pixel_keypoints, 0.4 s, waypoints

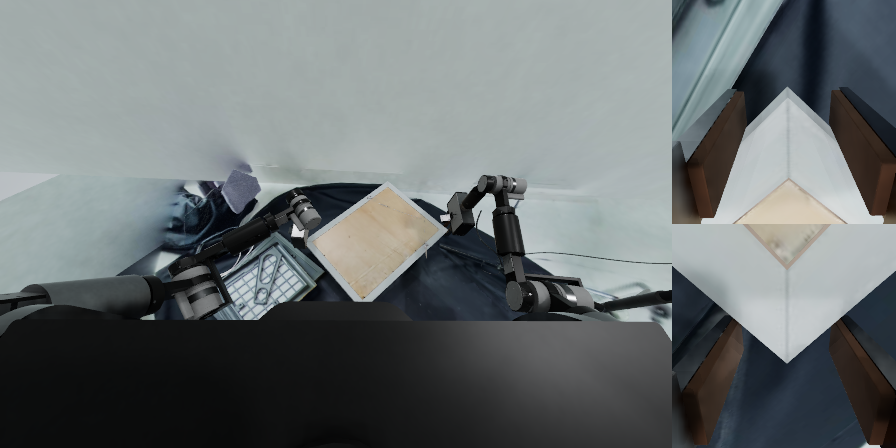R 466 24 963, 0 51 86, 9 -86 50, 36. L -126 70 936, -2 51 86, 9 -86 51, 35. Base. Camera 929, 0 -51 -86

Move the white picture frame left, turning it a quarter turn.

R624483505612513508610500501 L468506498472521495470534502 B500500500
